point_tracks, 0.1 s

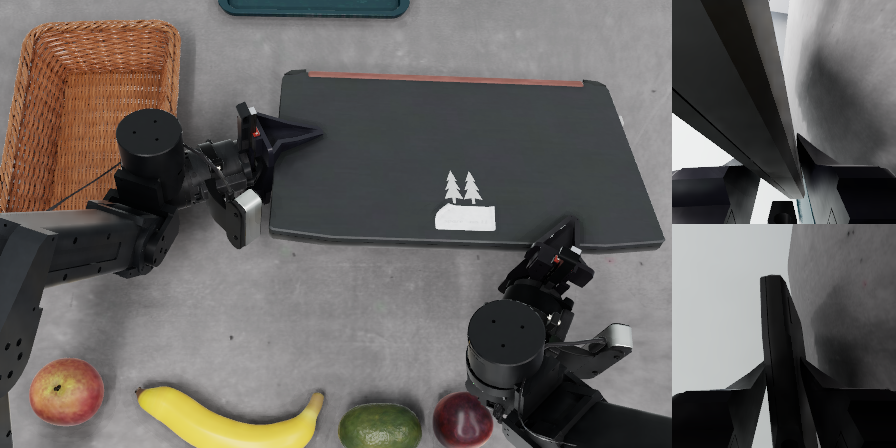R 229 10 776, 46 -74 48, -14 47 87, 34. L -29 -90 854, 91 -29 30, -11 51 85, 31. Camera 848, 1 -42 -91
0: (520.2, 329.7, 0.718)
1: (572.3, 221.3, 0.752)
2: (551.2, 245.7, 0.799)
10: (206.7, 171.8, 0.818)
11: (308.0, 156.6, 0.876)
12: (311.9, 128.8, 0.832)

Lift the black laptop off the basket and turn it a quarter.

0: (510.3, 339.5, 0.752)
1: (557.7, 246.8, 0.805)
2: (548.2, 263.3, 0.830)
10: (210.9, 172.8, 0.825)
11: (310.5, 157.1, 0.880)
12: (315.2, 141.4, 0.853)
